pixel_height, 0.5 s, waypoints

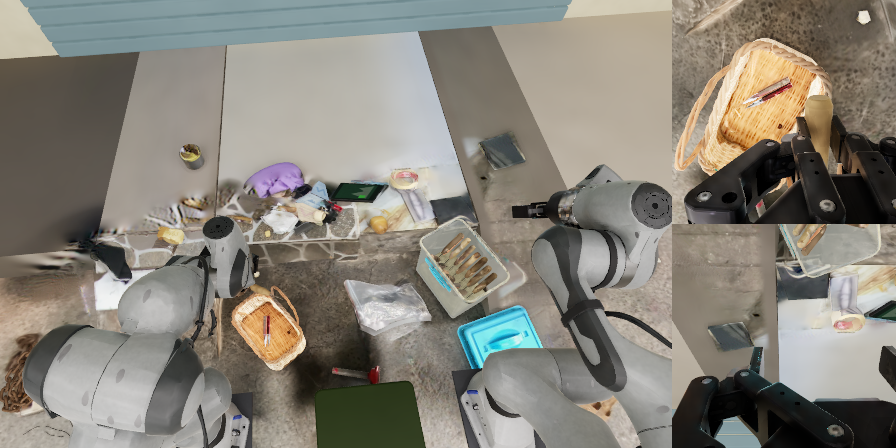R 451 801 497, -4 86 51, -100 0 -9, 88. L -273 1111 435, 0 100 0, 39 1 92, 20. Camera 1378, -1 87 50, 100 2 0

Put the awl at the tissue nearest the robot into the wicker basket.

L248296243500545499480
